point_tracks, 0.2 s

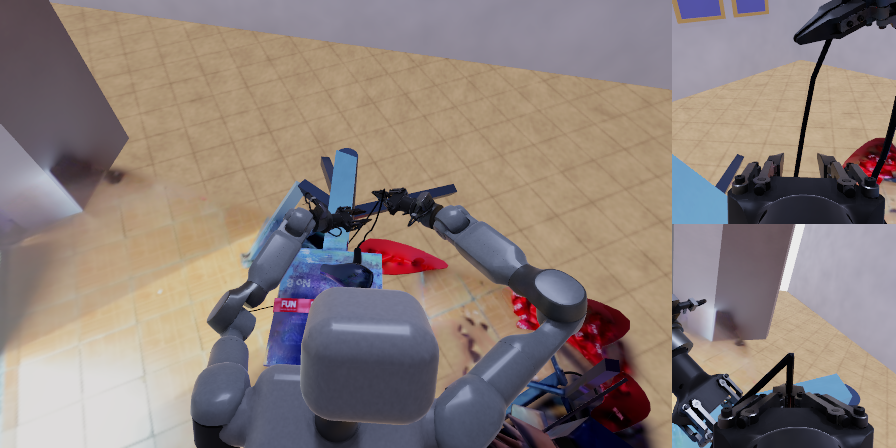R 127 -104 1317, -67 -32 67, 60 -77 23, 5. L 109 -29 1418, 80 -12 59, 47 73 -49, 40. Camera 1193, 0 -56 -83
0: (402.3, 203.0, 1.237)
1: (371.9, 195.6, 1.314)
2: (376.2, 189.9, 1.320)
10: (339.8, 219.9, 1.348)
11: (370.9, 222.1, 1.403)
12: (362.3, 210.0, 1.433)

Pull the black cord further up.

0: (402.2, 203.1, 1.237)
1: (372.3, 195.1, 1.315)
2: (375.7, 190.6, 1.320)
10: (344.3, 219.7, 1.358)
11: (374.5, 221.6, 1.415)
12: (366.5, 210.3, 1.443)
